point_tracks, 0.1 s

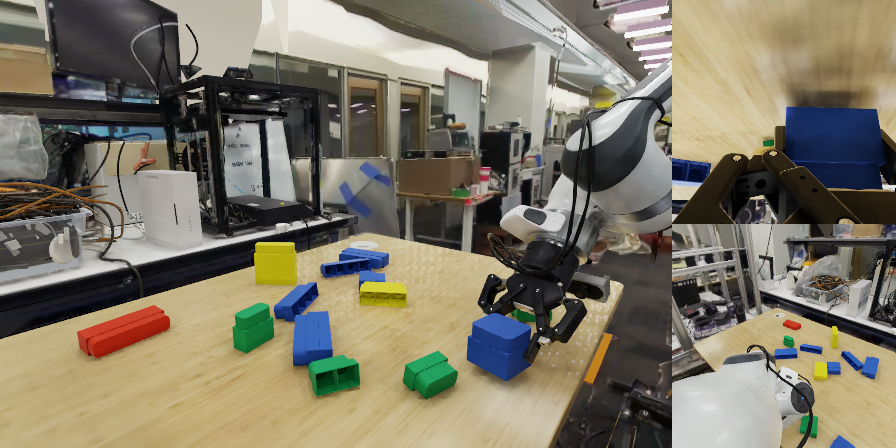R 247 175 531, -56 80 -24, 57 16 -81, 64. Camera 324, -1 -98 -21
0: (541.5, 276.4, 0.560)
1: (480.7, 333.6, 0.565)
2: (535.4, 358.2, 0.498)

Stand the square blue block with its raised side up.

0: (538.0, 275.4, 0.575)
1: (488.9, 334.9, 0.564)
2: (516.5, 347.6, 0.528)
